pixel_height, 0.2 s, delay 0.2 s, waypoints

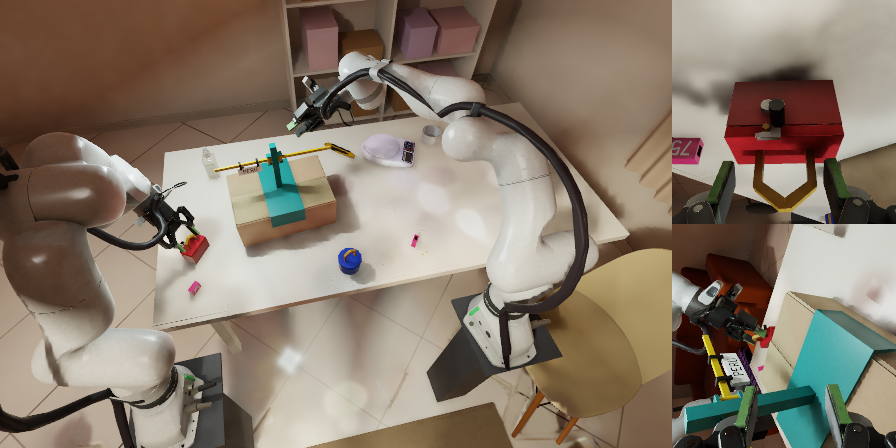R -141 813 981, -80 50 -34, 34 83 44, 50. L -485 1007 657, 46 86 -20, 37 2 93, 64. Camera 1084, 0 81 59, 100 0 0

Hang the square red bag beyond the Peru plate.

R295130271499501500500 L191242073502498499501
